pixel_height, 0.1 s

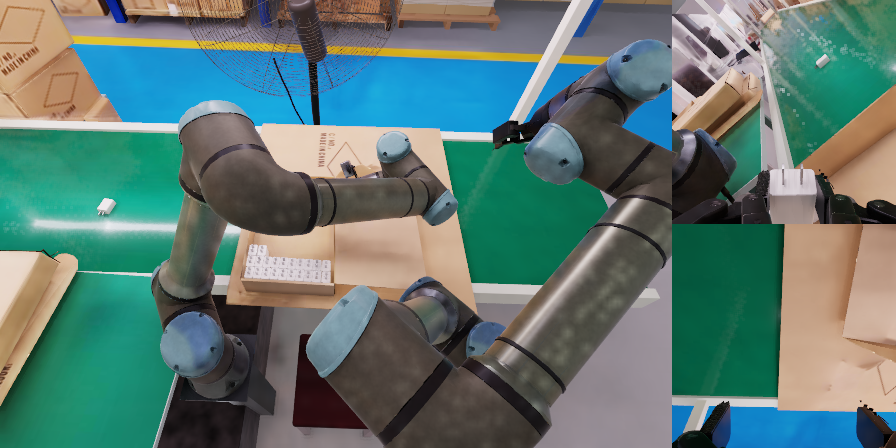R 389 529 559, 0 87 49, -100 0 0, 88. L -83 757 547, -94 31 -15, 13 71 69, 34. Camera 945, 1 83 56, 100 -1 0

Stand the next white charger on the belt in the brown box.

L303223151536484490490
